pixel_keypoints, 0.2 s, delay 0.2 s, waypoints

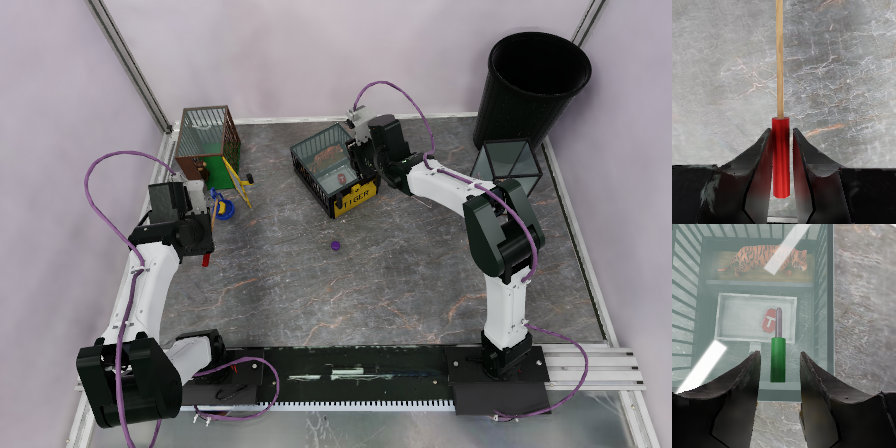R 55 -160 1030, -46 -34 82, 82 -51 25, 30. L -298 46 934, 1 -7 100, 100 -8 -1, 14. Camera 949, -4 -50 -86

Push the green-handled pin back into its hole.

R546426513514418514527406513 L347504528370493524361494523
